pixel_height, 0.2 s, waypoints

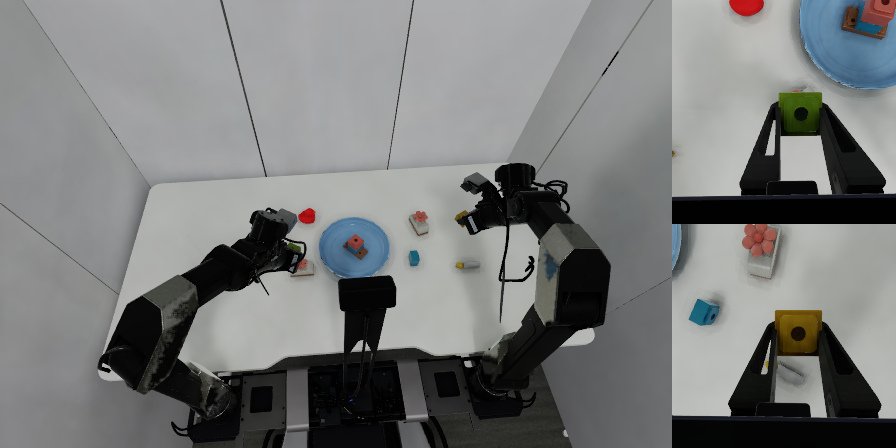R 318 747 522, -30 82 48, 85 0 53, 31. L -119 753 435, 30 76 58, 89 0 -46, 31. Camera 878, -1 83 56, 100 1 0

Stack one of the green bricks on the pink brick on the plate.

R465219131500500500487 L306244125499510500487
